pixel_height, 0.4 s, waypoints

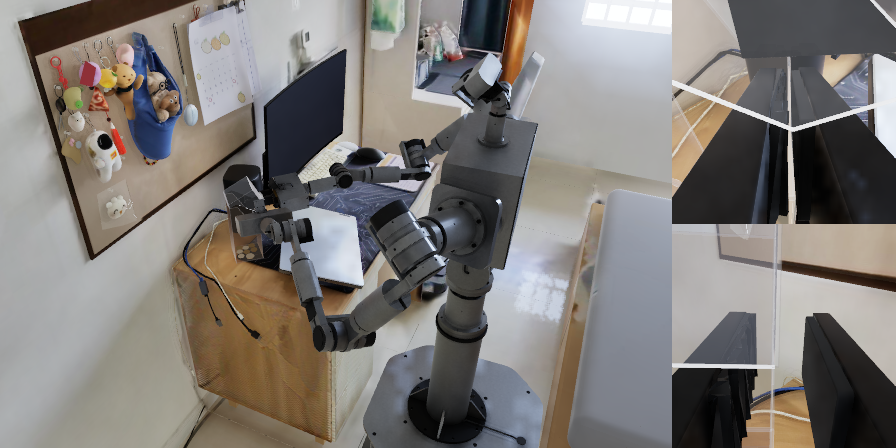R -254 889 1419, -95 6 -30, -30 -1 95, 20. L -227 904 1369, -29 39 87, 95 0 32, 3. Camera 1098, 0 56 83, 100 0 0

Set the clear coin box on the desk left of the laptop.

R243203209499499500495 L257215194500500500497
